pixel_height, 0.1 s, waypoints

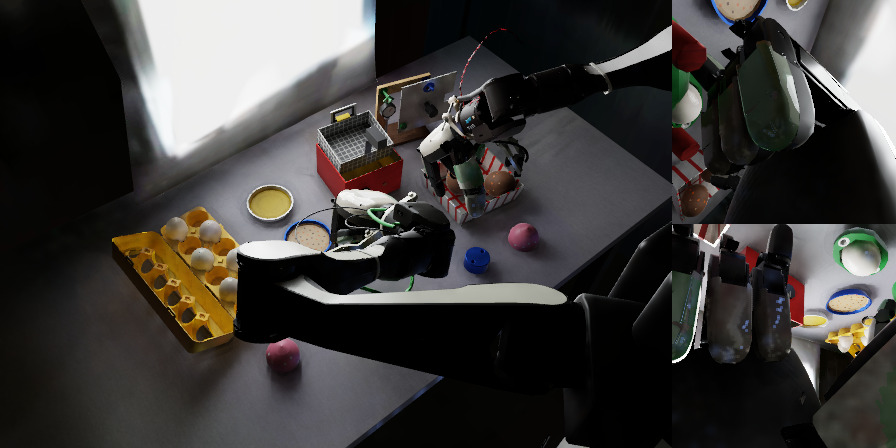R 215 851 743, -15 83 -54, 40 -45 -80, 89, tips 30 129 79, 36 12 87, 23 72 13, 39 70 2, 56 70 -11. L 46 888 643, 15 99 7, -44 0 90, 48, tips 23 -110 78, 21 -35 81, 15 -74 14, 32 -74 2, 48 -75 -9. Camera 959, 0 78 63, 100 0 0

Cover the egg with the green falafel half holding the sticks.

R460198108501500500505t500499500i500501500 L384226078501485499452t500500500
